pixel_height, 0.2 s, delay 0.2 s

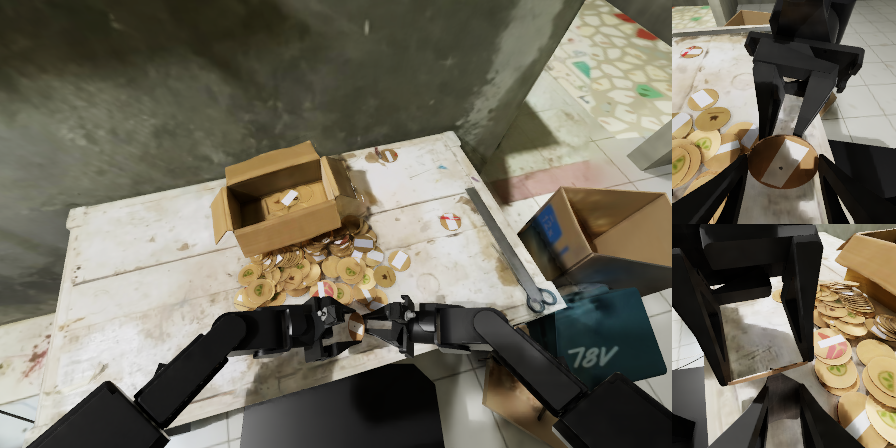R 61 614 120, -90 41 13, 14 0 99, 22. L 34 594 111, 87 47 14, 16 0 -99, 54. Base. Camera 688, 0 87 49, 100 -1 0

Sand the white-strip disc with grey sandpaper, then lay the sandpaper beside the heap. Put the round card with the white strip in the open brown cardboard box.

R367331074500502502494 L353327095500500500494
